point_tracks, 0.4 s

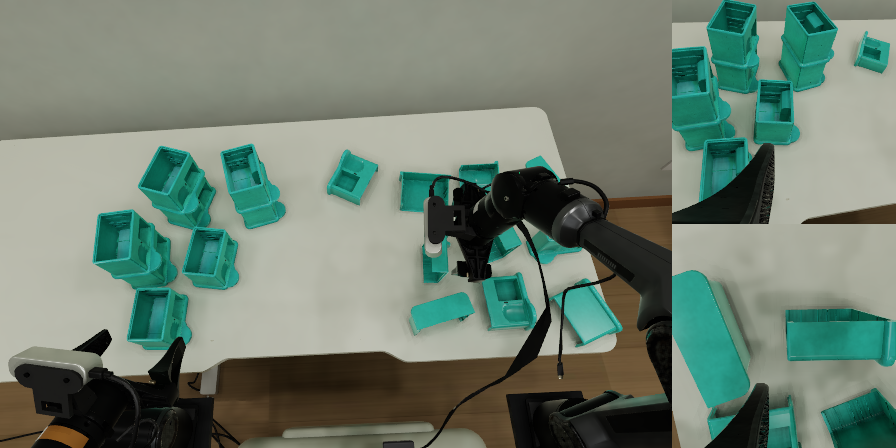R 209 32 726, -13 34 93, 4 -94 35, 100. L -256 158 542, 17 -54 82, 98 4 -18, 100. Camera 852, -4 -40 -91
0: (488.8, 217.7, 0.614)
1: (458.8, 276.1, 0.705)
2: (454.4, 210.5, 0.747)
10: (75.5, 434.3, 0.444)
11: (181.2, 350.5, 0.532)
12: (98.1, 341.7, 0.553)

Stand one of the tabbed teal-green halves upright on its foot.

0: (473.0, 226.6, 0.654)
1: (446.2, 279.7, 0.747)
2: (442.9, 216.9, 0.786)
